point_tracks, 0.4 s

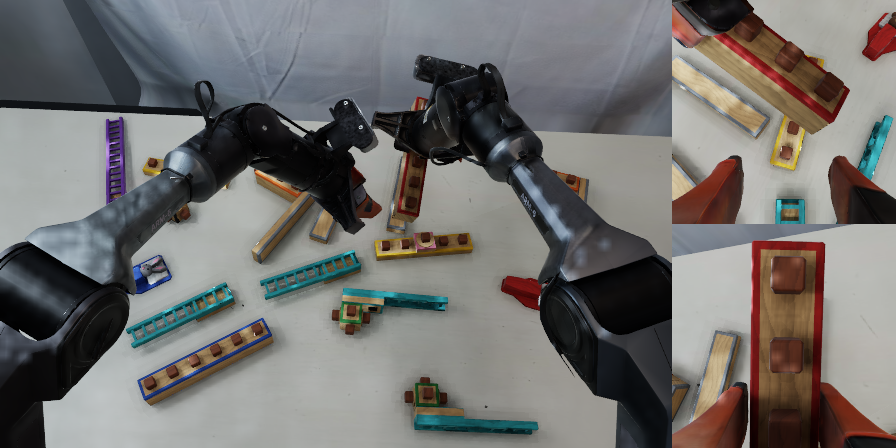R 123 -118 784, -10 5 99, 97 24 9, 31. L 38 -41 731, 61 25 75, 36 76 -54, 45. Camera 758, 0 -55 -83
0: (443.4, 125.7, 0.665)
1: (402.2, 140.2, 0.782)
2: (435.2, 148.8, 0.786)
10: (306.6, 165.7, 0.641)
11: (372.6, 212.0, 0.713)
12: (354.5, 177.8, 0.748)

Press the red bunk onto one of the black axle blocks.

0: (435.6, 125.2, 0.668)
1: (405.9, 140.2, 0.787)
2: (418.7, 143.6, 0.789)
10: (303.6, 166.9, 0.642)
11: (368.8, 214.3, 0.715)
12: (350.5, 179.9, 0.750)
